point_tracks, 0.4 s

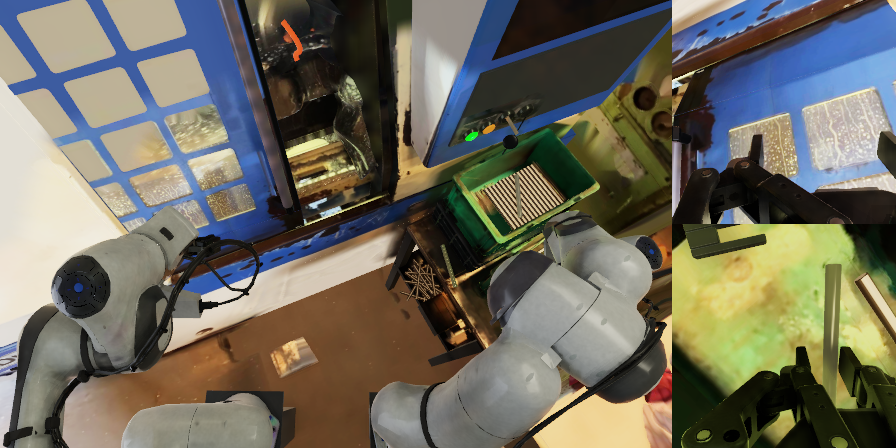R 580 149 1136, -12 28 95, 9 -95 29, 29. L -288 30 804, 2 -12 99, -100 -2 1, 88. Camera 1143, -1 -38 -93
0: (574.3, 270.2, 1.022)
1: (545.5, 286.3, 1.129)
2: (544.6, 269.0, 1.144)
10: (162.8, 250.9, 0.685)
11: (162.2, 238.7, 0.805)
12: (216.8, 239.9, 0.803)

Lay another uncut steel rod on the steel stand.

0: (573.9, 268.9, 1.034)
1: (545.8, 284.7, 1.142)
2: (544.8, 267.6, 1.156)
